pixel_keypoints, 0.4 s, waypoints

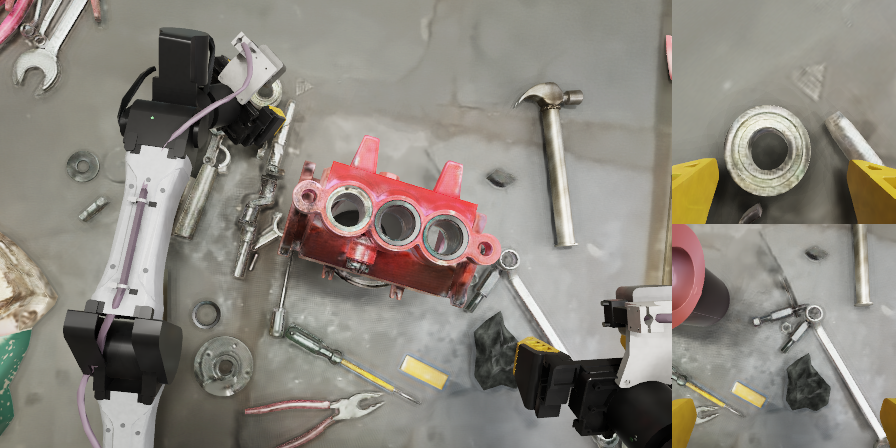R 242 119 504, -10 -37 93, 100 -4 9, 94. L -119 -196 787, 45 -33 83, 67 74 -7, 69. Camera 808, 7 -10 -99

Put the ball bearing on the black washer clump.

R829817500689686500799676500 L370320488441331490399265486
